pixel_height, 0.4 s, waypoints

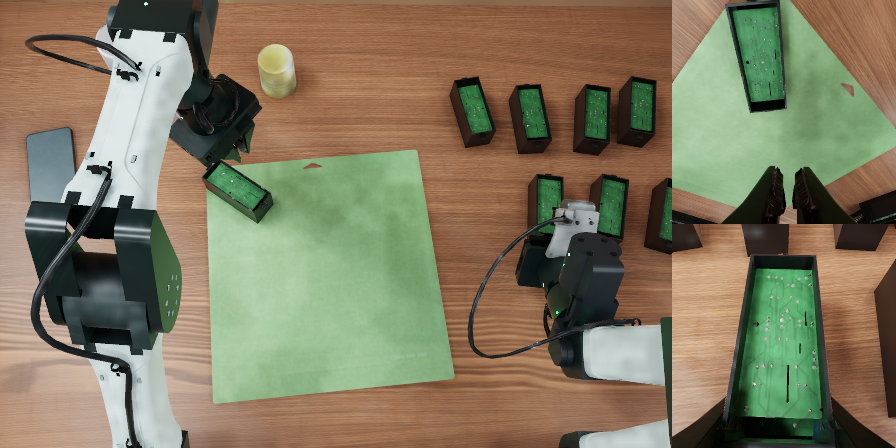R 316 838 293, 8 60 80, 99 0 -10, 40. L -125 704 363, 23 97 -4, 63 -12 76, 3. Camera 863, 0 94 35, 100 -1 0

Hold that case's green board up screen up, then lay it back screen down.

R554217084513491491489 L251155183525506515499
